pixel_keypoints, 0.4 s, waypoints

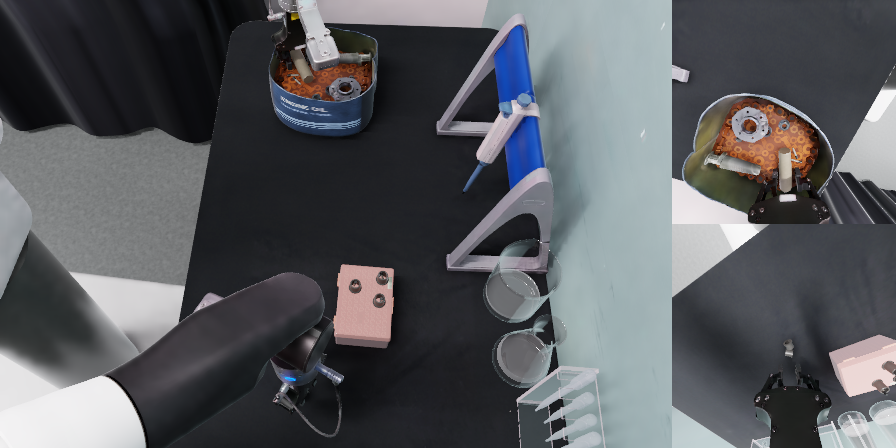R -46 232 815, 1 48 88, 51 -76 41, 24. L -69 -308 1075, -2 43 90, -93 31 -18, 32. Camera 888, 0 -48 -88

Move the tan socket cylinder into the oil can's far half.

R462711500461763501475727499 L461178499450259499478246499
